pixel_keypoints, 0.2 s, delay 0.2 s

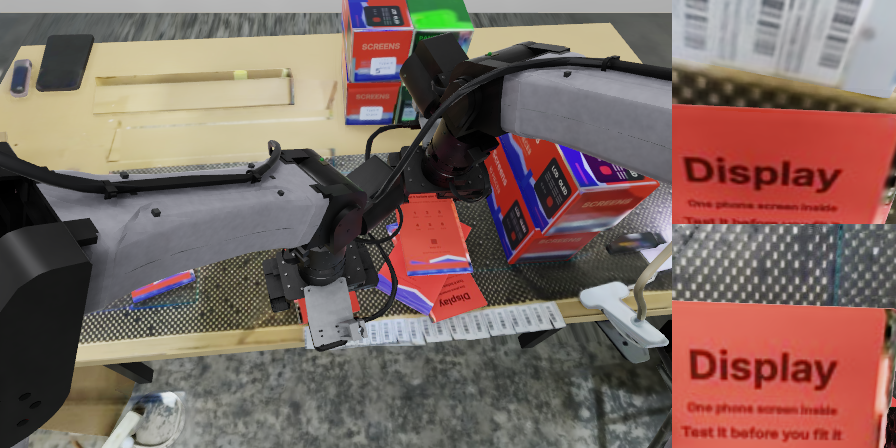R 133 -43 589, -3 32 95, 100 -6 5, 82. L -23 94 576, -4 48 88, -96 22 -17, 93. Camera 555, 2 -54 -84

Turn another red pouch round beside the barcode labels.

R614398500558459500621454500 L485547501452609504516585498
